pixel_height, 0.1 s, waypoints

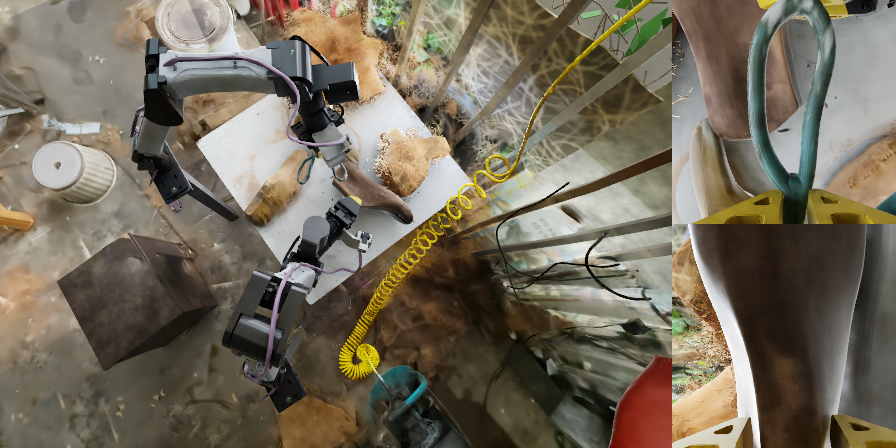R 49 848 213, 62 33 71, -19 94 -28, 31. L -23 738 315, 20 93 -32, -85 0 -53, 9. Camera 912, 0 98 19, 100 0 0

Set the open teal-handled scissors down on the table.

R364206065502524496469 L326151173500500500491
